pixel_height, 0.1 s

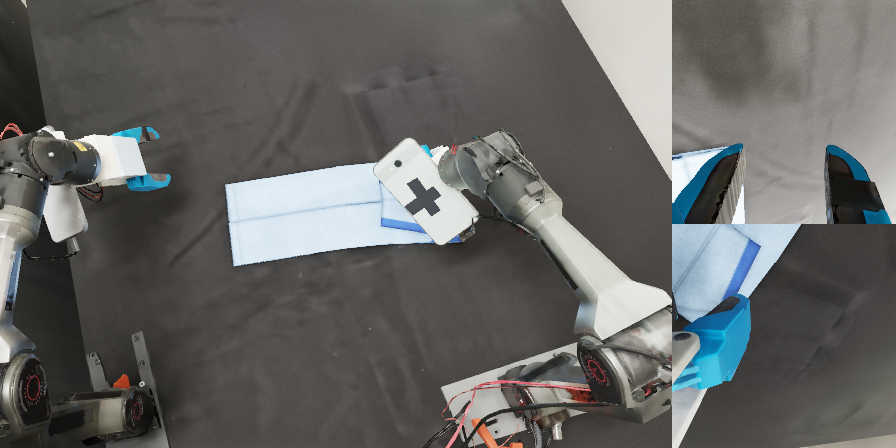R 148 873 391, -16 92 36, -63 -38 67, 51. L -305 824 402, 17 90 41, -26 -36 90, 56. Camera 952, -1 94 33, 100 1 0

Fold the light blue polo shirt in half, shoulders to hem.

R441172077511483482499 L129149132508496512501
